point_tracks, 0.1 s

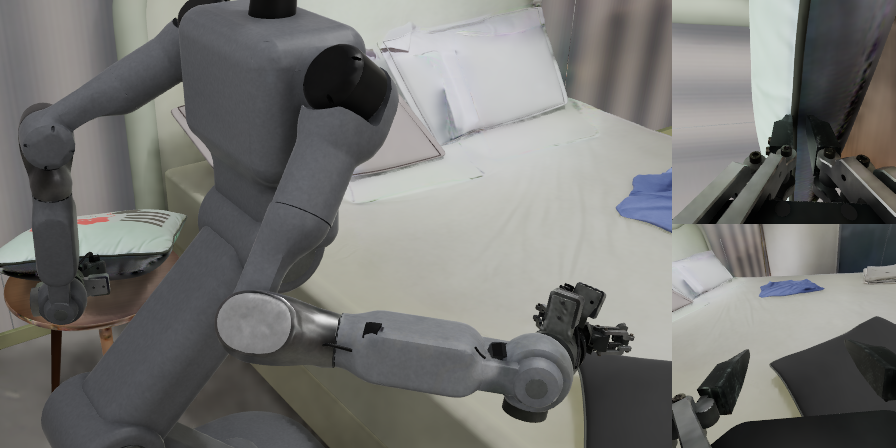R 401 143 1298, 52 -14 84, 84 27 -47, 88. L -608 80 1936, -22 -25 94, 5 96 27, 13. Camera 999, 0 -89 -46
0: (573.1, 335.9, 1.197)
1: (560.8, 305.5, 1.324)
2: (629.6, 327.6, 1.273)
10: (68.8, 274.1, 1.822)
11: (74.2, 265.1, 1.940)
12: (72.3, 251.6, 1.931)

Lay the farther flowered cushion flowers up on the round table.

10: (69.4, 280.7, 1.831)
11: (74.1, 268.3, 1.946)
12: (73.0, 260.2, 1.941)
